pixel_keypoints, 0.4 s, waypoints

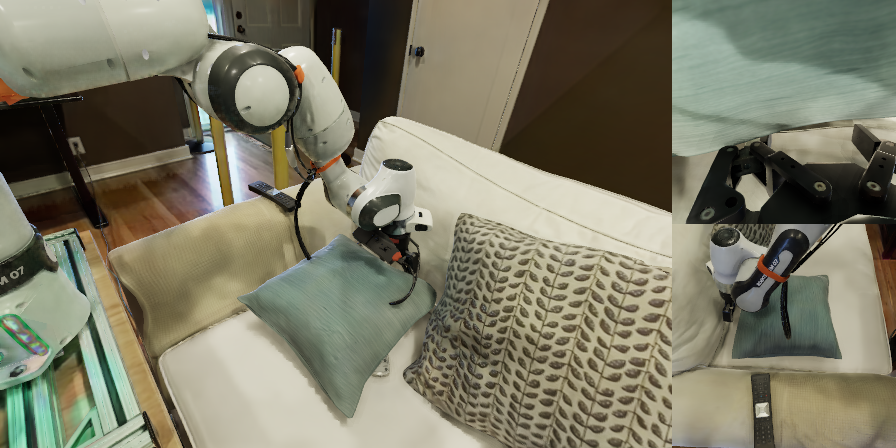R 170 132 945, 9 77 63, -61 -46 65, 84. Camera 843, 5 -83 -56

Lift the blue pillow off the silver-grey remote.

R547540466559602467534570471
